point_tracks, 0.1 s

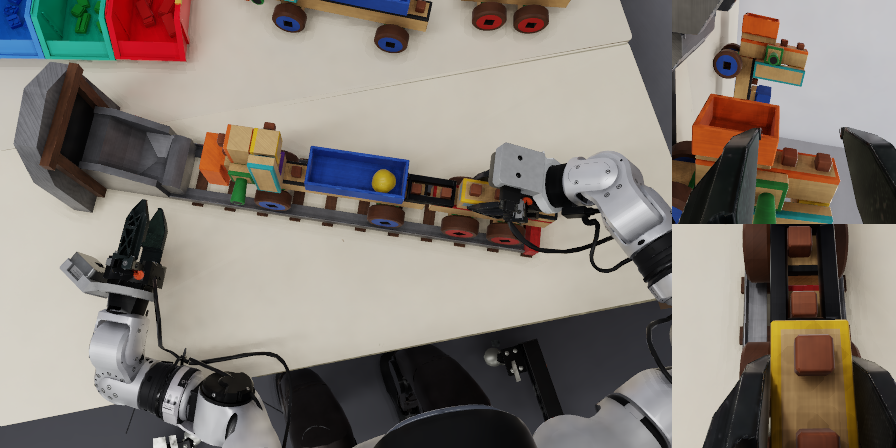R 182 -38 750, -70 5 71, 16 -96 23, 31. L -233 -14 733, 17 -96 23, -21 -27 -94, 35. Camera 822, 0 -23 -97
0: (568.8, 185.0, 0.664)
1: (474.9, 213.4, 0.744)
2: (479.2, 175.6, 0.756)
10: (126.6, 307.3, 0.705)
11: (139.2, 206.3, 0.707)
12: (161.5, 218.8, 0.759)

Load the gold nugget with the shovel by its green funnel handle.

0: (570.1, 185.7, 0.664)
1: (475.4, 217.9, 0.742)
2: (481.1, 171.4, 0.757)
10: (126.6, 307.4, 0.705)
11: (139.2, 206.4, 0.707)
12: (161.6, 219.0, 0.759)
